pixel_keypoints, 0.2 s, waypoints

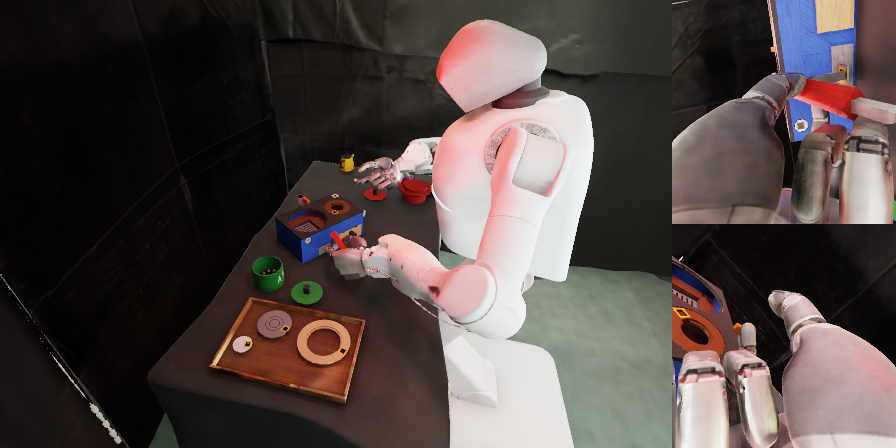R 75 -161 1250, -83 11 -55, 28 -76 -58, 30, tips -45 -76 198, -43 -113 198, -24 -78 95, -3 -79 90, 15 -86 80. L 14 58 1140, -14 -33 93, -71 69 14, 13, tips -43 83 192, -44 107 193, -26 77 97, -6 78 92, 12 85 81. Camera 784, 0 -82 -58

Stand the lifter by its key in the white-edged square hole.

R550425500520439502525416498t500499500i500500500r500500500 L510549498502530499507523501t500499500i500499500r500500500
